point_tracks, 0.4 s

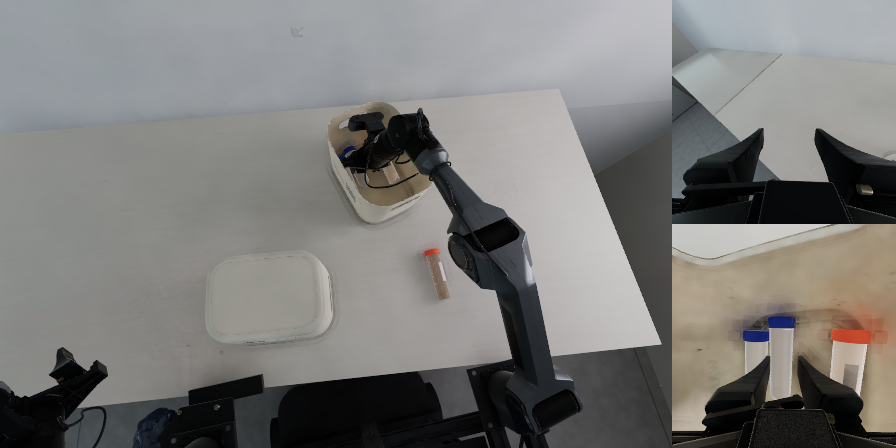R 63 -147 792, -33 14 93, 90 -27 36, 37. L -422 214 436, -63 -35 69, 74 -53 40, 70. Camera 733, 0 -32 -95
0: (382.7, 148.9, 0.680)
1: (350.9, 168.5, 0.782)
2: (370.2, 164.0, 0.802)
10: (31.5, 449.3, 0.353)
11: (70.8, 353.9, 0.454)
12: (-1.8, 400.6, 0.418)

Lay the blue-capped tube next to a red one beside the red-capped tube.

0: (381.3, 150.4, 0.684)
1: (350.6, 170.1, 0.787)
2: (369.5, 165.6, 0.807)
10: (31.6, 449.3, 0.353)
11: (70.9, 354.0, 0.454)
12: (-1.6, 400.6, 0.418)
